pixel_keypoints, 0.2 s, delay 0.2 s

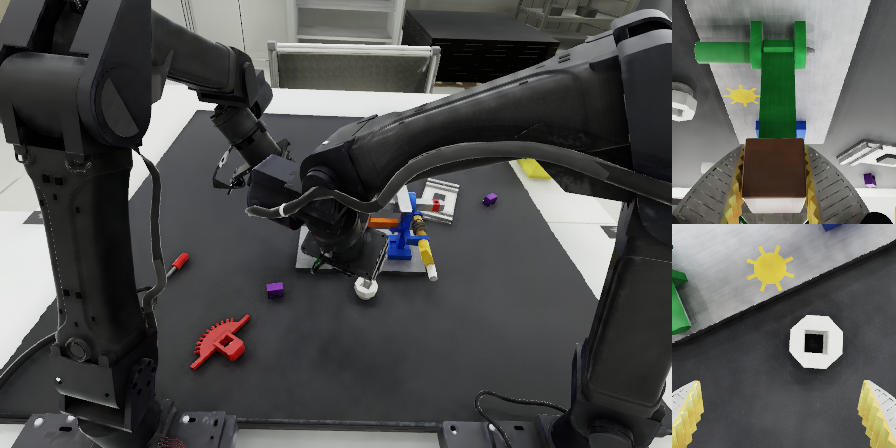R 23 53 559, 15 34 93, 90 34 -27, 64. L -70 -46 646, 52 66 54, 2 -64 77, 22. Camera 522, 4 -76 -65

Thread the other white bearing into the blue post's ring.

R512542555500560545549590534 L420385500462457487462467513
